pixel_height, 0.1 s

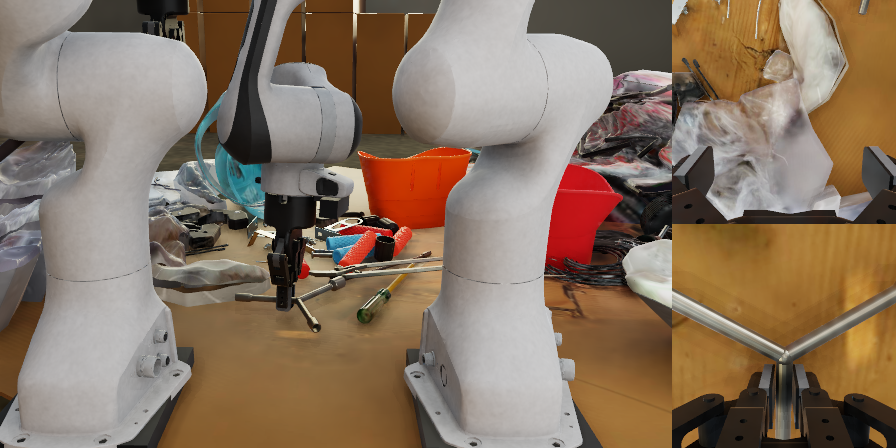R -73 376 884, -6 99 -11, -20 -12 -97, 11. L -257 86 1013, -1 100 2, -3 2 -100, 85. Camera 408, 0 29 96, 100 0 0

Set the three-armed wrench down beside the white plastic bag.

R284300027501498502490
